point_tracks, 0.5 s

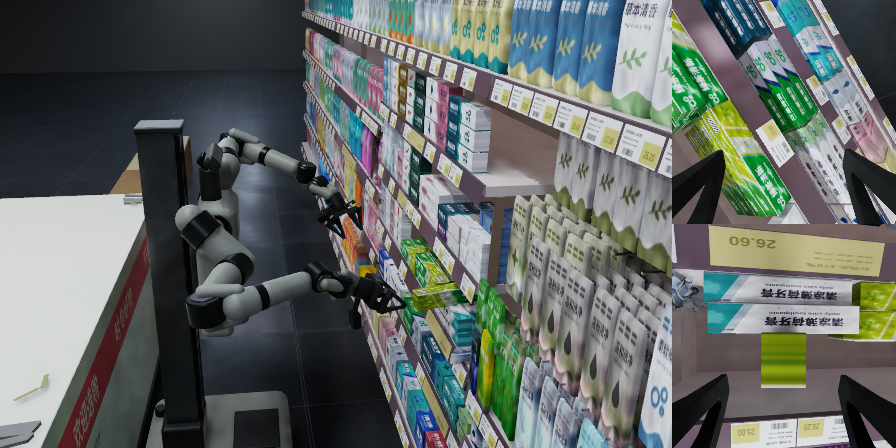R 163 200 1705, 87 30 39, -29 -32 90, 70. L 52 25 2109, 48 88 3, -72 37 59, 76. Camera 1429, 0 -94 -34
0: (358.8, 287.1, 1.658)
1: (403.7, 306.5, 1.664)
2: (390.9, 292.1, 1.745)
10: (334.2, 199.6, 2.106)
11: (341.2, 236.8, 2.137)
12: (362.3, 226.1, 2.080)

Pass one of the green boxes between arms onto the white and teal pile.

0: (357.5, 287.8, 1.654)
1: (402.5, 307.2, 1.662)
2: (389.5, 292.3, 1.743)
10: (334.2, 199.6, 2.105)
11: (341.1, 236.8, 2.137)
12: (362.4, 226.1, 2.080)
